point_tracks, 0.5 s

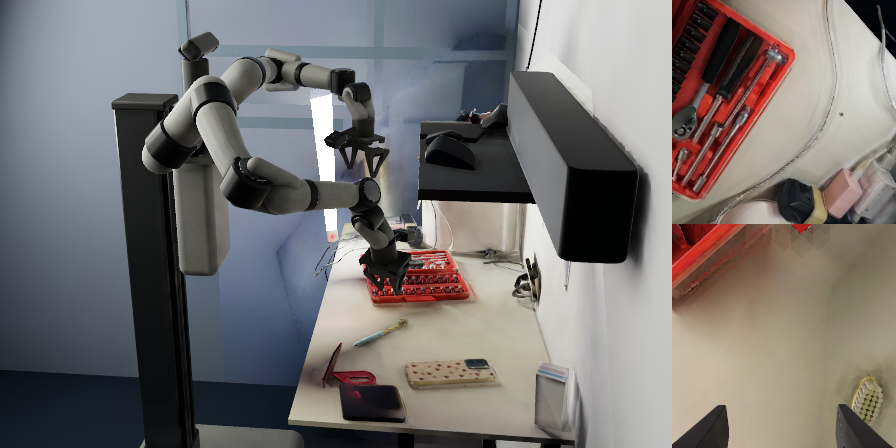R 122 147 1784, 15 82 56, 84 19 -51, 40. L 66 -140 2003, -2 94 35, -62 -29 73, 89. Camera 825, 0 -94 -34
0: (383.2, 246.2, 1.717)
1: (378.1, 285.5, 1.799)
2: (401.1, 291.6, 1.768)
10: (363.3, 123.1, 1.961)
11: (348.2, 164.3, 2.043)
12: (375.7, 174.5, 1.964)

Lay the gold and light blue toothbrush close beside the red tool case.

0: (368.3, 255.3, 1.660)
1: (367.7, 296.1, 1.741)
2: (387.7, 304.8, 1.700)
